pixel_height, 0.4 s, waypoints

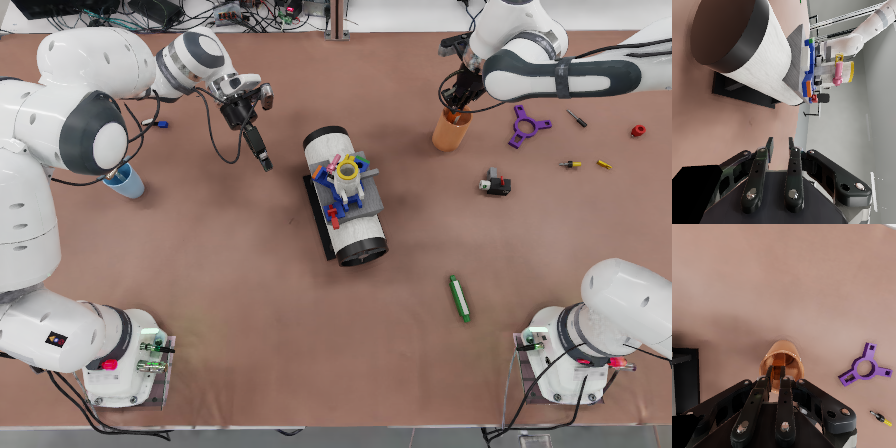R 320 888 663, -3 100 1, 94 2 35, 13. L -176 880 488, 47 39 -79, 20 -92 -34, 25. Camera 1038, 0 94 35, 100 0 0

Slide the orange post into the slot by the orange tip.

R468090226498499497487 L267165158500500500501
